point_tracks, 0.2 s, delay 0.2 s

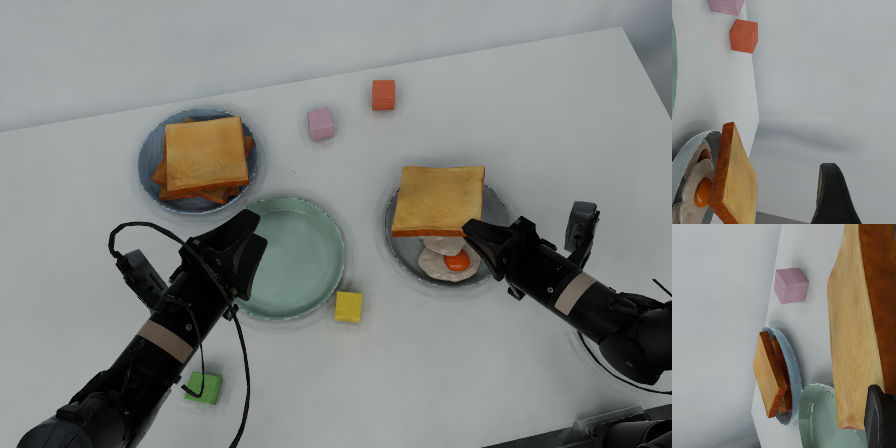R 178 9 646, -62 -50 60, 24 61 76, 7. L -96 10 562, 49 -74 46, -5 -55 -83, 42. Camera 697, 0 -37 -93
0: (558.3, 285.1, 0.574)
1: (474.8, 224.9, 0.636)
2: (475.4, 237.5, 0.656)
10: (180.7, 322.6, 0.506)
11: (243.7, 217.6, 0.536)
12: (254.2, 247.5, 0.587)

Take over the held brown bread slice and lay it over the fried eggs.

0: (559.2, 288.4, 0.576)
1: (476.1, 229.2, 0.640)
2: (476.9, 240.8, 0.659)
10: (180.6, 322.6, 0.506)
11: (243.5, 217.4, 0.536)
12: (254.2, 247.7, 0.588)
